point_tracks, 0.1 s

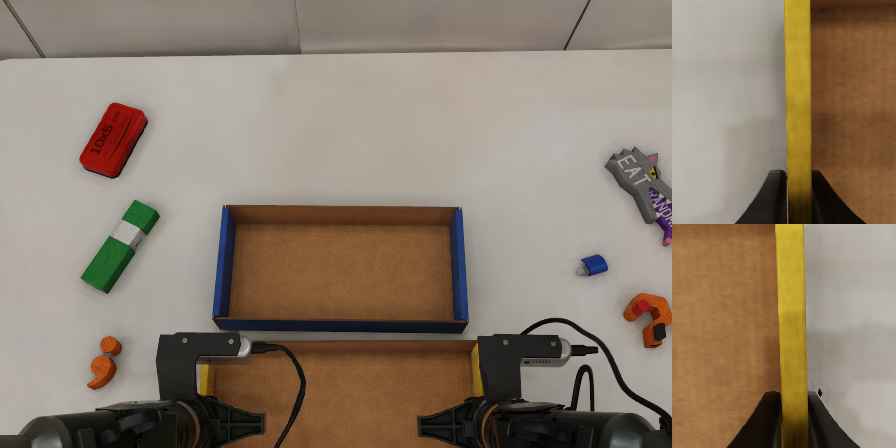R 169 220 777, 3 19 98, 100 -1 -2, 9. L -152 220 783, 2 18 98, 100 -1 -2, 8. Camera 857, -2 -40 -92
0: (508.0, 429.2, 0.659)
1: (472.0, 417.8, 0.778)
2: (497.3, 417.6, 0.777)
10: (176.5, 428.3, 0.665)
11: (215.2, 416.6, 0.783)
12: (190.4, 416.7, 0.783)

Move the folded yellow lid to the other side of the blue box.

0: (518.2, 414.0, 0.617)
1: (483.7, 405.3, 0.735)
2: (502.5, 405.3, 0.734)
10: (166.2, 412.1, 0.624)
11: (205.2, 403.2, 0.741)
12: (186.8, 402.9, 0.742)
